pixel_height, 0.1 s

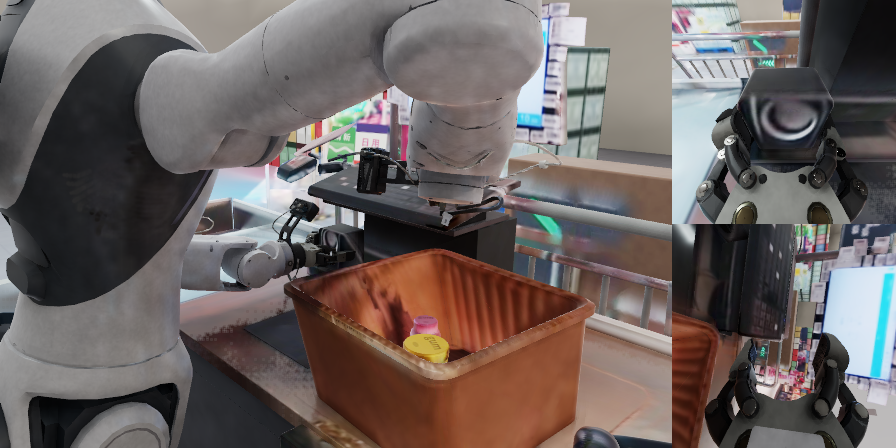R 160 169 911, 8 24 97, 10 -97 23, 83. L 0 413 1256, 76 8 65, 65 0 -76, 94. Camera 483, 0 27 96, 100 1 0

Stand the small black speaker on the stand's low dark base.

R436171314500500500501 L338249070500500500465
